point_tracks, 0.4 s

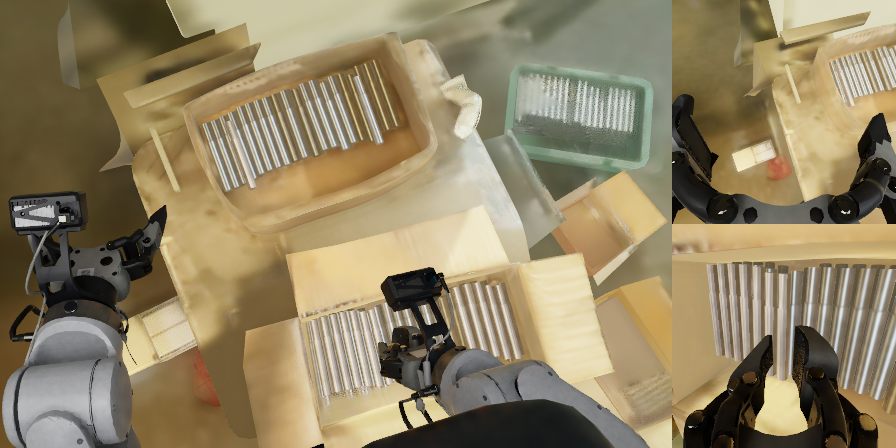R 69 163 1107, -47 -11 87, 88 -17 45, 17. L -258 -11 941, -7 -72 69, 99 -10 -1, 121. Camera 1170, 0 -17 -99
0: (442.1, 372.2, 1.003)
1: (376.9, 351.4, 1.099)
2: (400.5, 344.9, 1.116)
10: (90.1, 298.1, 0.857)
11: (167.2, 207.9, 0.940)
12: (41.9, 220.8, 0.941)

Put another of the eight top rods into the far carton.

0: (436.6, 370.4, 1.011)
1: (372.7, 350.2, 1.108)
2: (395.5, 343.9, 1.124)
